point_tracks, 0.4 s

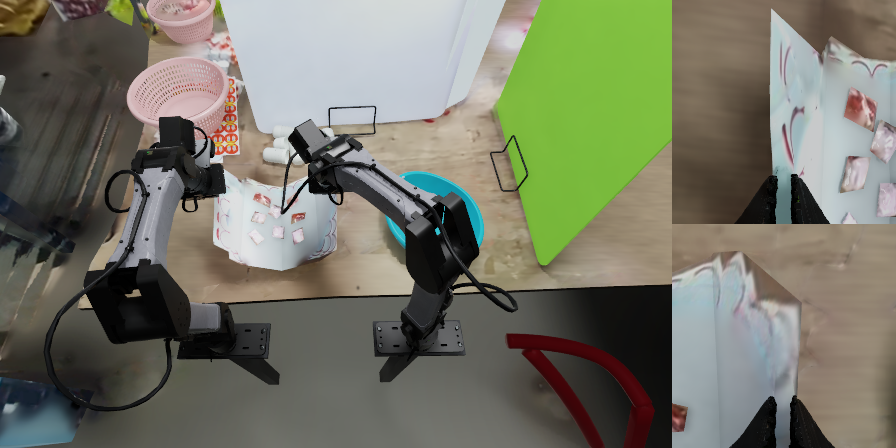R -5 -100 879, 6 2 100, 100 -3 -6, 8. L -286 -85 850, 4 5 100, 99 -14 -3, 8. Camera 878, -1 -49 -87
0: (330.2, 175.7, 0.759)
1: (328.1, 183.2, 0.880)
2: (339.7, 182.8, 0.878)
10: (192.8, 178.8, 0.731)
11: (220.7, 187.1, 0.850)
12: (209.0, 188.8, 0.851)

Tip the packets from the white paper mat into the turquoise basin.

0: (362.0, 156.8, 0.697)
1: (357.9, 165.2, 0.818)
2: (366.7, 164.9, 0.816)
10: (209.1, 161.6, 0.691)
11: (242.0, 169.8, 0.806)
12: (234.0, 172.0, 0.810)
